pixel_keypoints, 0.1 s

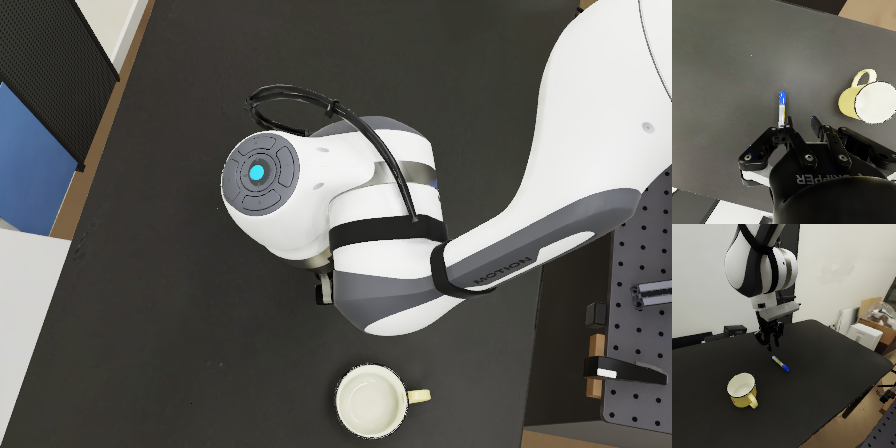R 6 46 872, 21 25 95, 3 96 -26, 40. Camera 989, 0 -30 -95

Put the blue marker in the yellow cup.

R452504527485511520487574519
